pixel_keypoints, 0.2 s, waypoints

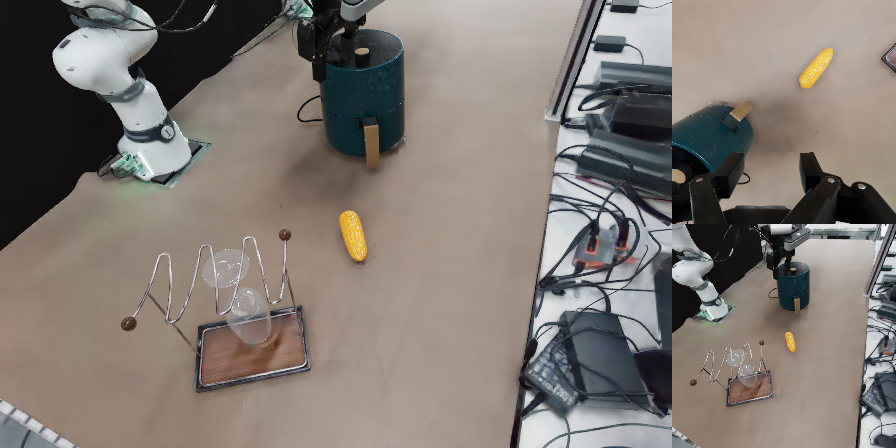R -4 -288 754, 1 54 84, -65 64 -41, 57. Camera 724, -10 -66 -75

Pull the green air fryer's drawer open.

R505192533520266530489297534
